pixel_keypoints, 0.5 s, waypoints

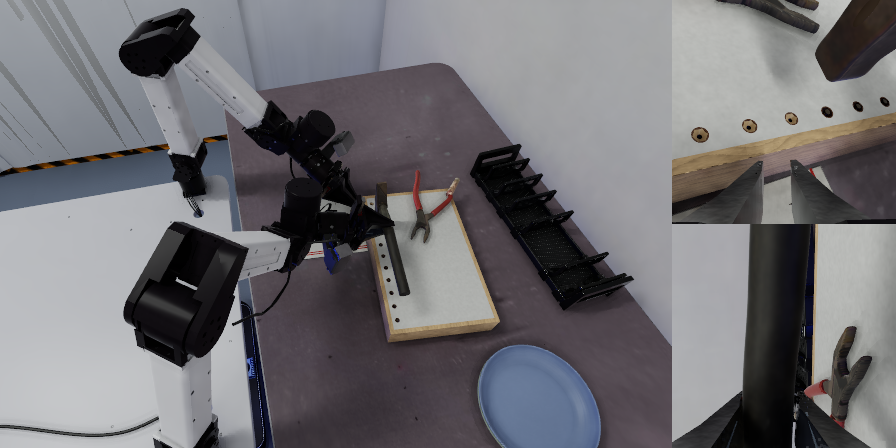R 100 4 710, 97 0 24, -21 53 82, 21. L 42 -47 810, 71 68 20, -25 51 -82, 12. Camera 719, 0 -57 -82

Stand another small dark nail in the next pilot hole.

R491502499552499511550506487 L478400480514462516508455525
